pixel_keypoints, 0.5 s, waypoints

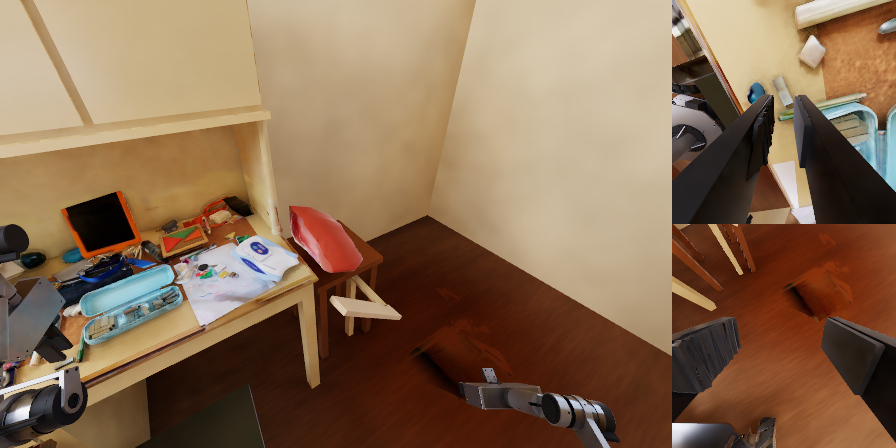R 397 462 762, -1 42 91, 100 0 1, 72. L -620 284 607, 0 82 57, -27 -55 79, 18. Base. Camera 627, 0 -82 -57

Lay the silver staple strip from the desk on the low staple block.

R664754500624745500657745500 L194650523227687519227709523 B500500500
